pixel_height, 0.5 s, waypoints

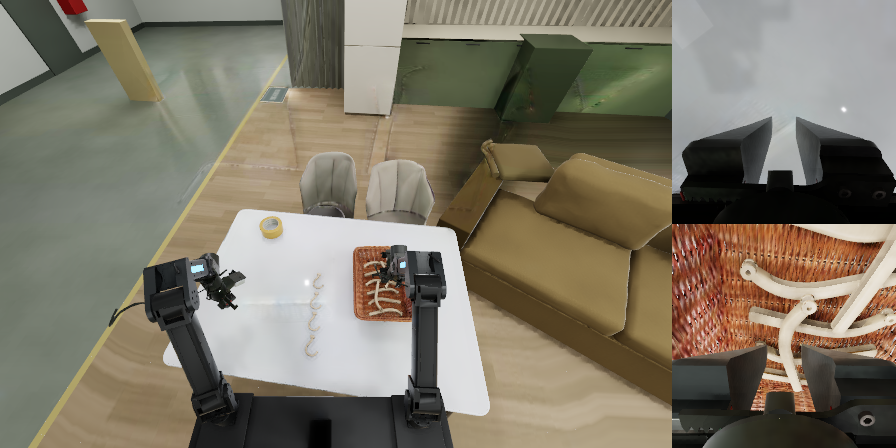R 213 1002 578, -2 92 38, -100 0 -6, 29. L -422 933 431, 0 100 -2, -78 1 63, 21. Camera 1052, -1 75 66, 100 1 0

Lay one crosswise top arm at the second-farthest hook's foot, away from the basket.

R389279036502500500499 L226304119500499501501
